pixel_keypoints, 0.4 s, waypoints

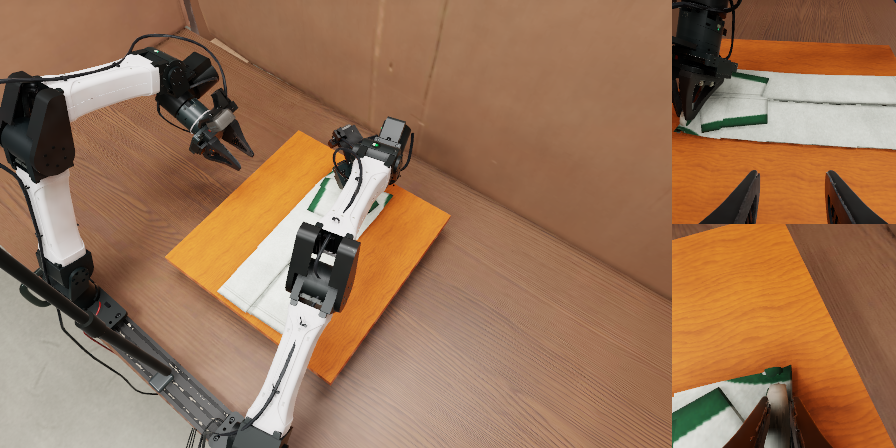R 16 -116 1037, -42 -8 91, 82 -46 34, 12. L -188 -132 917, 74 66 14, -53 70 -47, 36. Camera 917, 0 -53 -85

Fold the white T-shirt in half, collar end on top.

R535391407499388412507380407 L360339498397416497416387500
